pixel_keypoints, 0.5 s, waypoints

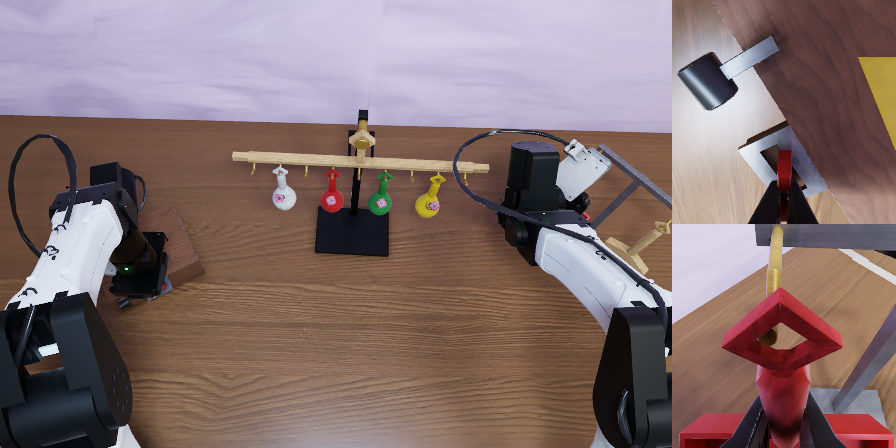R 390 -64 816, 71 -28 65, 63 67 -39, 14. L -299 99 816, -1 48 88, 1 -88 48, 6. Camera 849, 2 -47 -88

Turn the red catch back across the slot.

R701470500727437497738449503 L296543501326585496315595505
